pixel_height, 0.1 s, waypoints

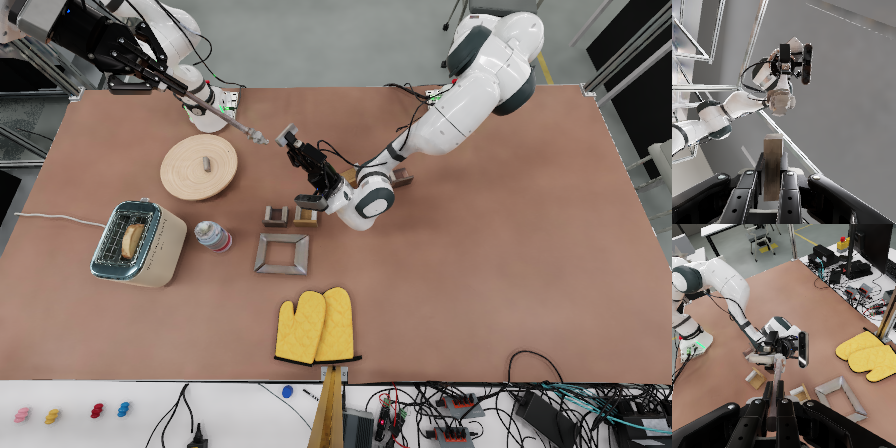R -288 357 397, 73 67 -13, -34 19 -92, 8. L -122 524 418, -57 -75 34, 64 -66 -38, 17. Camera 931, -1 94 35, 100 1 0

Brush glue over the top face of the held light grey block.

R180071581488513507492 L288138406500500500483
